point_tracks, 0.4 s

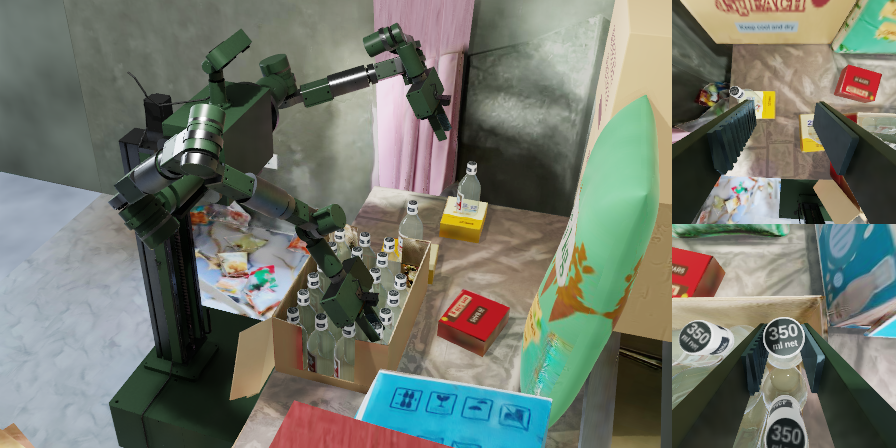R 86 234 1677, 53 79 31, -33 53 -78, 27. L 282 -245 2016, 45 81 38, -31 54 -78, 52. Camera 1303, 0 -83 -56
0: (346.8, 289.1, 1.640)
1: (378.6, 324.2, 1.696)
2: (372.3, 338.1, 1.659)
10: (425.0, 90.7, 1.970)
11: (440.8, 136.9, 1.987)
12: (446.4, 124.7, 2.044)

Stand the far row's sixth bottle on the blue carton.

0: (347.5, 260.3, 1.597)
1: (378.5, 301.1, 1.642)
2: (375.8, 306.8, 1.627)
10: (424.0, 91.6, 1.971)
11: (439.9, 137.8, 1.988)
12: (445.7, 125.5, 2.044)
